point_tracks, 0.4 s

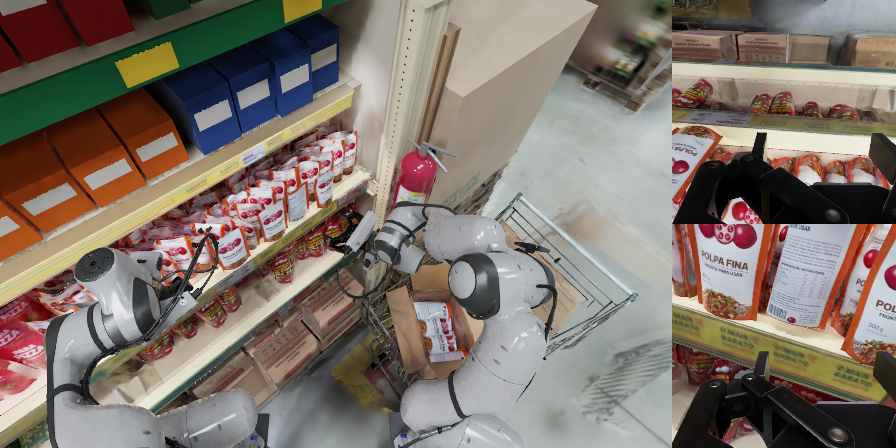R -17 3 1294, -78 -34 52, 54 -78 31, 89. L -416 219 960, 1 44 90, -74 61 -29, 89. Camera 1133, 1 -57 -82
0: (359.6, 237.3, 1.231)
1: (322.4, 237.3, 1.277)
2: (339.7, 212.7, 1.311)
10: (151.9, 297.7, 0.852)
11: (154.2, 324.8, 0.944)
12: (191.0, 295.9, 0.976)

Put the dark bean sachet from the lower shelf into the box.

0: (360.1, 248.0, 1.178)
1: (325.6, 262.8, 1.230)
2: (333.3, 232.1, 1.267)
10: (135.5, 313.8, 0.871)
11: (148.6, 349.2, 0.947)
12: (175.6, 310.9, 0.995)
